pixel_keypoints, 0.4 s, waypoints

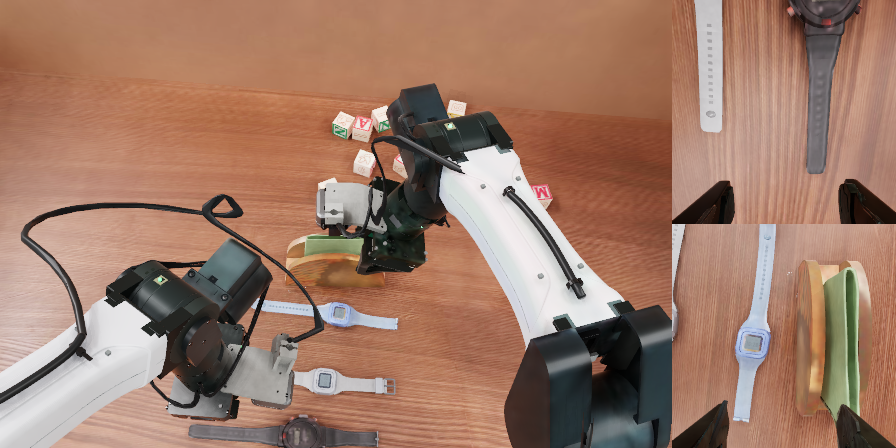R 36 33 734, -42 44 79, 2 -87 49, 48. L -133 200 690, 6 53 84, -9 84 -53, 44. Camera 805, 2 -50 -87

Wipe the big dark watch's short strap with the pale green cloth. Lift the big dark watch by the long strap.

R580435530525540515522470519 L366746512380823515388749510
